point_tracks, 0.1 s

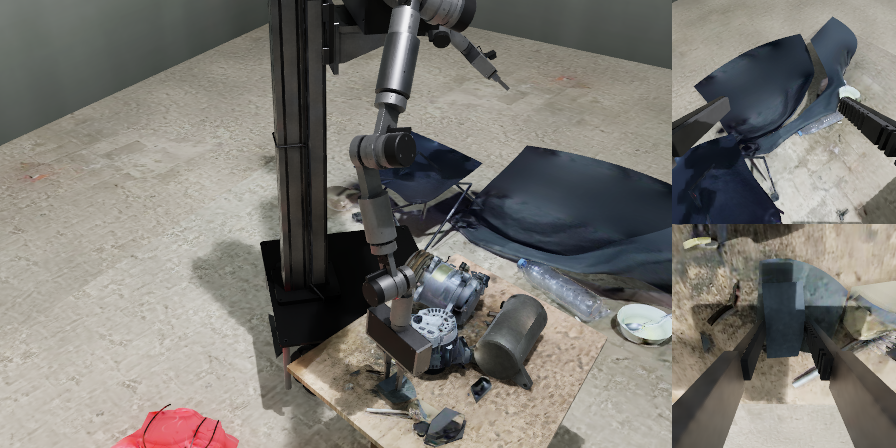R 128 353 1688, -4 79 61, 62 50 -61, 32. L 540 -472 2454, 71 47 52, 20 57 -79, 92. Base. Camera 1281, 0 -83 -56
0: (397.2, 343.2, 1.615)
1: (385.1, 372.9, 1.704)
2: (400.4, 387.2, 1.672)
10: (477.7, 59.3, 2.392)
11: (506.7, 87.9, 2.410)
12: (493.9, 73.5, 2.498)
base: (0.000, 0.000, 0.000)

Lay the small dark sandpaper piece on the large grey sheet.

0: (398.5, 344.7, 1.614)
1: (387.0, 374.9, 1.701)
2: (401.0, 388.0, 1.673)
10: (477.8, 59.3, 2.392)
11: (506.7, 87.9, 2.409)
12: (494.0, 73.5, 2.498)
